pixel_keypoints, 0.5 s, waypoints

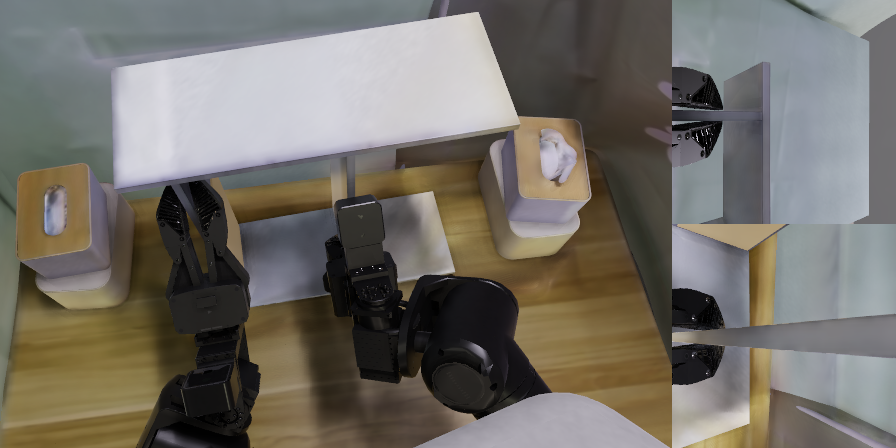R 16 20 820, -11 -37 92, 98 -17 5, 9. L -160 -47 606, -16 -95 -26, 98 -18 5, 9. Camera 886, 0 -42 -91

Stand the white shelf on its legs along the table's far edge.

R524574482504518485518513484 L370584478356420477336425478
